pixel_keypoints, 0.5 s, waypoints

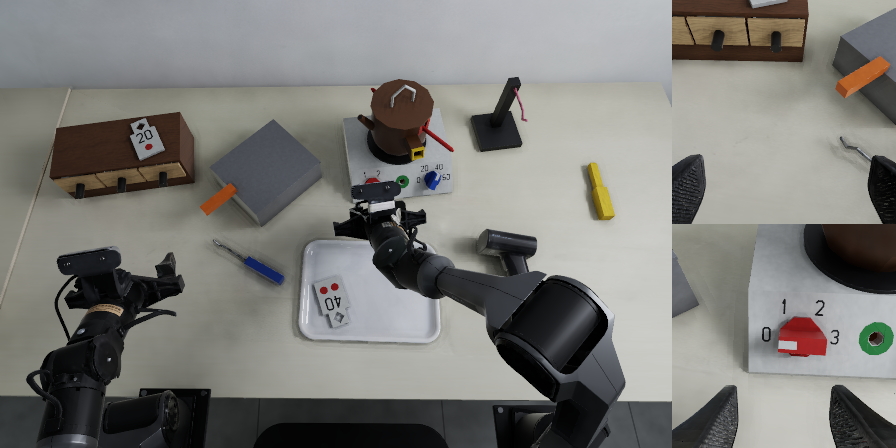R 71 -33 869, -9 -42 90, 99 -14 4, 51. L -312 67 723, -9 -46 88, 99 -14 2, 92. Camera 855, -3 -41 -91

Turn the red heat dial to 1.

R552506493523469496562463493 L279633500341555500270570500
